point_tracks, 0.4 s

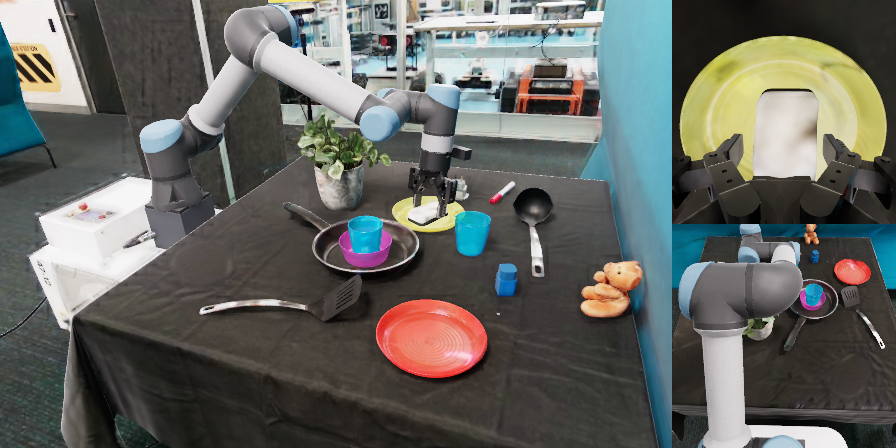R 237 -40 1153, -4 92 40, 59 35 -73, 72. Camera 552, -7 -88 -47
0: (434.7, 163.1, 1.105)
1: (415.7, 202.9, 1.186)
2: (442.2, 214.5, 1.119)

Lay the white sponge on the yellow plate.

0: (435.0, 153.4, 1.093)
1: (415.8, 194.2, 1.175)
2: (442.5, 205.5, 1.107)
